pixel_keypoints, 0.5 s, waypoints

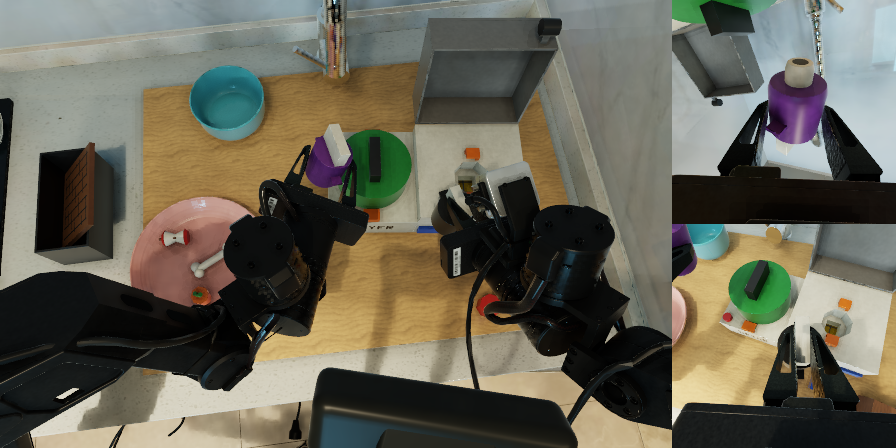R 144 -19 558, -26 -59 76, 95 -29 11, 12. L -7 -71 540, 22 -84 50, -93 -33 -15, 45. Camera 702, 0 -30 -95

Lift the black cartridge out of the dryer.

R605664559572544551589541546 L466544500485400506501410494
